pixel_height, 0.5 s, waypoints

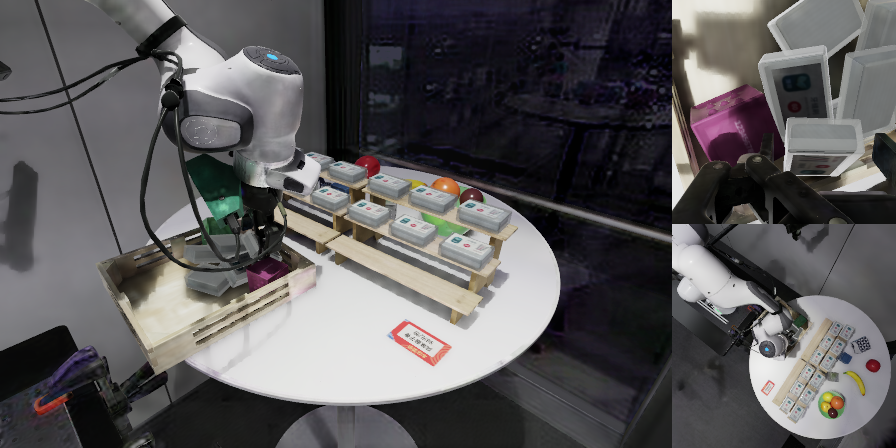R -156 369 597, -23 94 26, -51 -35 79, 69. Camera 453, -1 49 87, 100 1 0

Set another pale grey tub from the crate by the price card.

R254242084499500501458
